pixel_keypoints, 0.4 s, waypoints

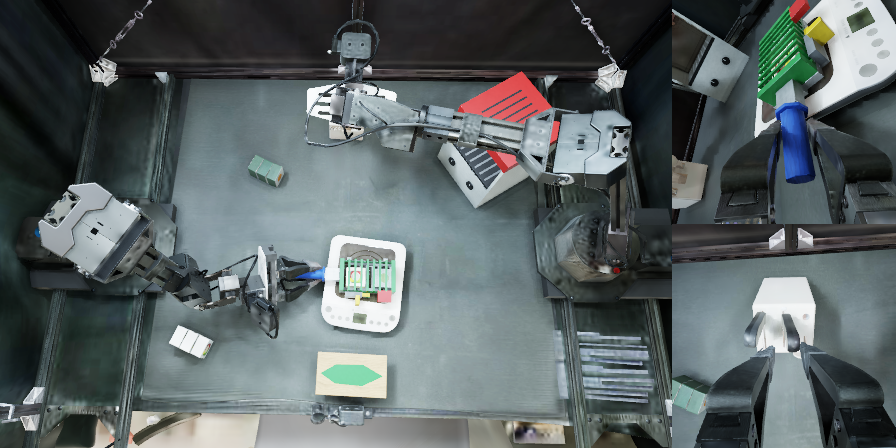R 25 -226 919, -1 -29 96, 100 5 2, 19. L -41 96 954, 94 -11 32, -6 88 48, 20. Camera 990, 0 -30 -95

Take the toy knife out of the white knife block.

R516331535508327532524329531 L419585502479577497480564507
